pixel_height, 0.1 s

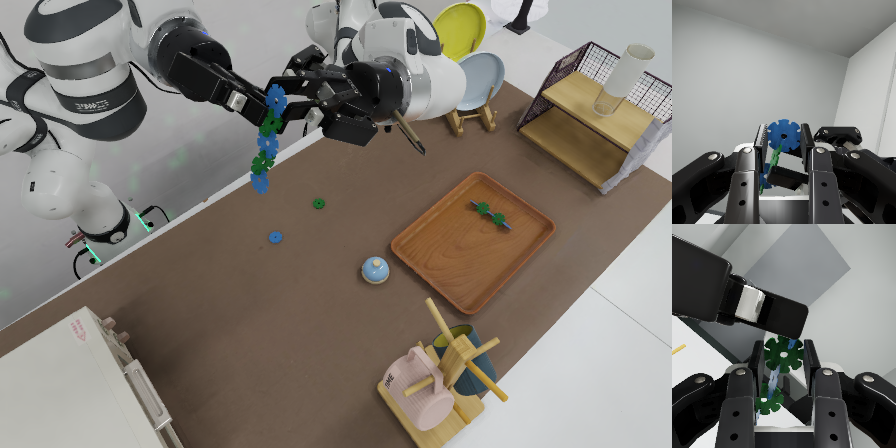R -75 322 349, 69 -6 -72, -53 -73 -44, 32. L -54 304 357, -66 -45 -60, -54 -26 80, 32. Camera 957, 0 83 55, 100 1 0

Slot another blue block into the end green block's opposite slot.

R267117636500500500468 L286099654500500500513
